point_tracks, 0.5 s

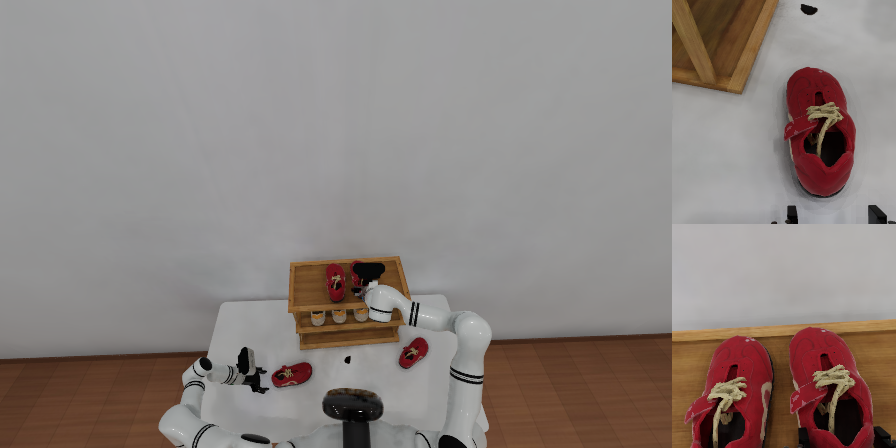R 103 237 1072, -5 8 100, 100 -6 5, 57. L -294 642 1201, 48 49 73, 31 68 -67, 61. Camera 1366, -1 -70 -72
0: (369.4, 293.7, 0.952)
1: (353.7, 289.4, 1.070)
2: (374.5, 287.9, 1.074)
10: (243.5, 377.3, 1.114)
11: (265.8, 391.1, 1.174)
12: (262.9, 370.5, 1.228)

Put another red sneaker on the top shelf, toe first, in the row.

0: (369.4, 294.4, 0.955)
1: (358.6, 289.7, 1.074)
2: (369.7, 288.9, 1.076)
10: (243.5, 377.3, 1.114)
11: (265.7, 391.2, 1.173)
12: (262.9, 370.5, 1.228)
